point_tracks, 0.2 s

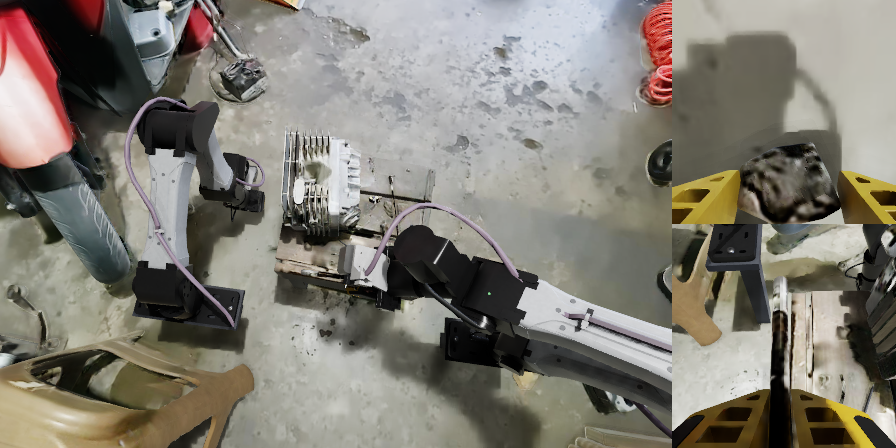R 25 93 606, -77 9 63, 14 -94 30, 8. L -266 -69 1065, 2 5 100, 99 12 -3, 50. Camera 1054, 0 -29 -96
0: (413.5, 278.3, 0.530)
1: (349.5, 285.9, 0.602)
2: (351.5, 269.7, 0.610)
10: (236.8, 196.3, 0.945)
11: (260.1, 202.6, 1.064)
12: (237.5, 199.8, 1.066)

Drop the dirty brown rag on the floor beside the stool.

0: (413.5, 278.4, 0.530)
1: (349.6, 283.5, 0.602)
2: (351.1, 272.1, 0.608)
10: (238.9, 197.0, 0.948)
11: (261.9, 202.8, 1.067)
12: (240.2, 200.4, 1.069)
